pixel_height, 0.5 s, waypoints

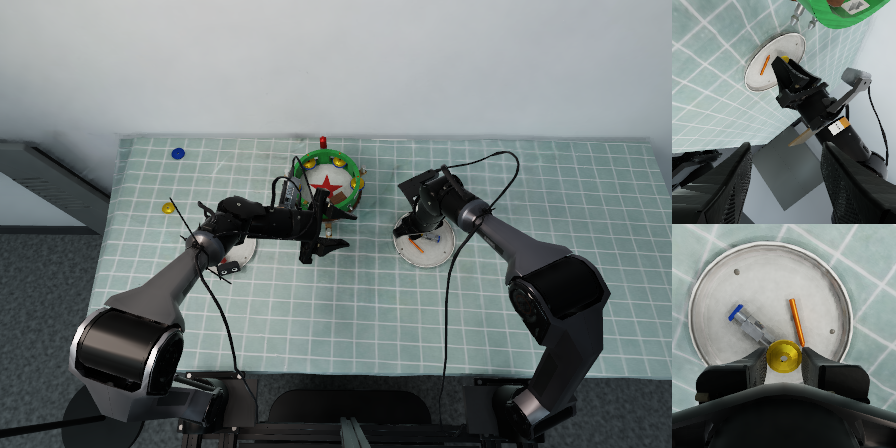R 191 818 330, 0 100 7, -89 3 -45, 31. L 18 676 274, 84 52 13, 26 -60 75, 49. Camera 851, 0 92 39, 100 0 0

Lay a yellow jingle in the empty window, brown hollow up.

R404231114562511546469 L345229175500500500501
